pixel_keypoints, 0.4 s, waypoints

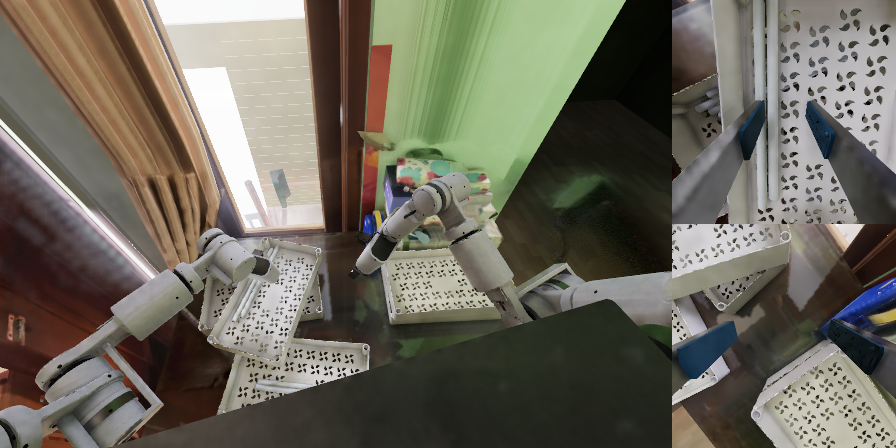R 73 102 802, -30 45 84, 53 -65 54, 94. L -219 159 865, 9 39 92, 96 21 -18, 41. Base. Head -16 52. Camera 853, -3 -65 -76

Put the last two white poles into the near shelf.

R545528500516577500536532500 L408561506432580504416575504 B500500500 E500498
